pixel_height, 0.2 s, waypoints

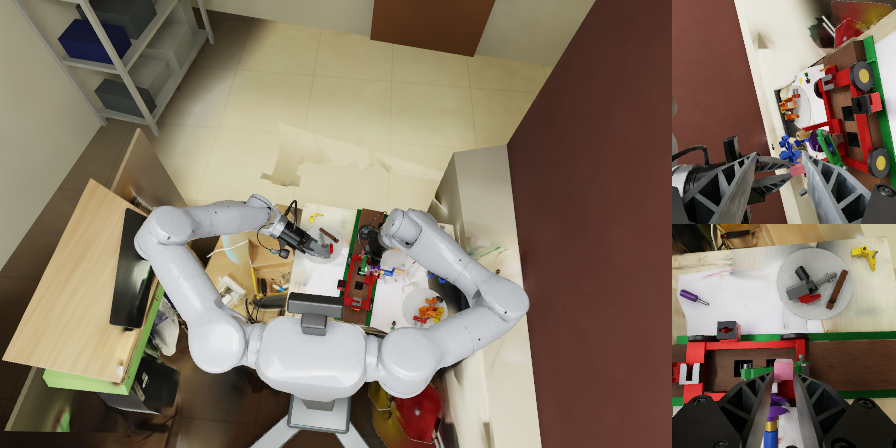R 124 1176 535, -34 93 13, 25 -4 97, 13. L -13 1120 501, 84 41 -36, -33 91 27, 35. Camera 1355, 2 88 48, 100 -2 0

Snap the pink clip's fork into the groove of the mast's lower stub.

R365250173498498496487 L320253235500499500501
